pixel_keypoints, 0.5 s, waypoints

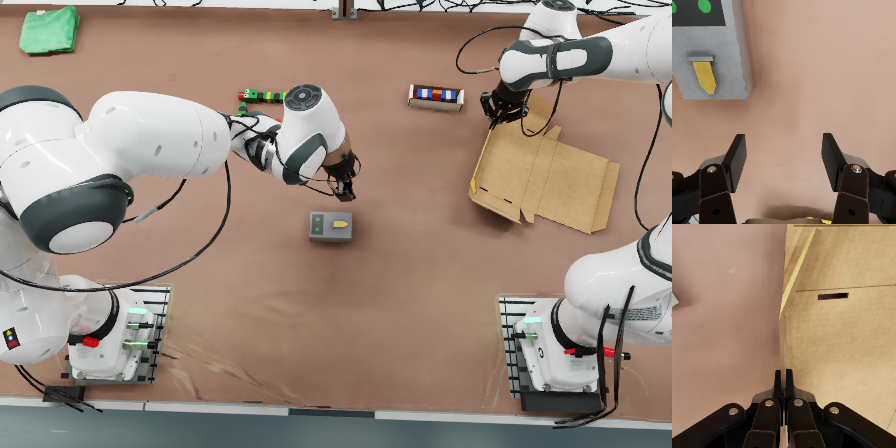R 434 -274 1202, -8 52 85, 91 39 -15, 4. L 39 -96 1083, 27 37 89, 4 -93 37, 62. Camera 1094, -1 -35 -94

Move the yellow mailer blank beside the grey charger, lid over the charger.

R670303518649349517653353517 L528435484537444486537490487
